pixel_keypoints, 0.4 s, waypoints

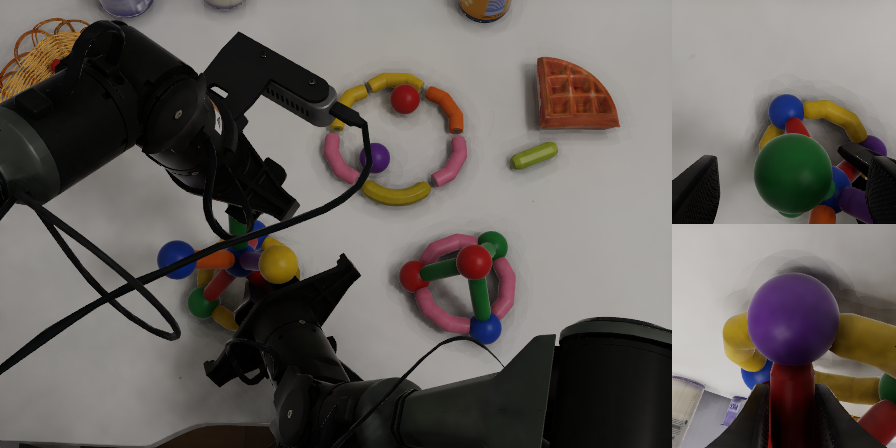R -69 60 786, -29 -40 87, -77 63 3, 17. L -91 -41 696, 13 19 97, 81 55 -22, 63. Camera 805, -1 -36 -93

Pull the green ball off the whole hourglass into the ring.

R460687500440579500422602500 L360375514439474511362395512
